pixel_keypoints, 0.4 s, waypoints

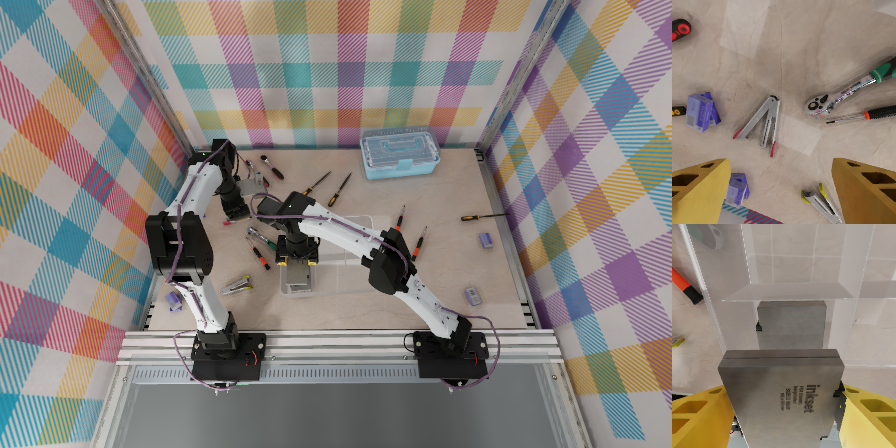R -110 107 915, -8 60 79, 100 1 9, 60. L -297 -59 987, 2 35 94, 36 87 -33, 66. Camera 950, -1 -51 -86

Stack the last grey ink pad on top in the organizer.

R462520505452556506475555505 L387442564396489551399450558
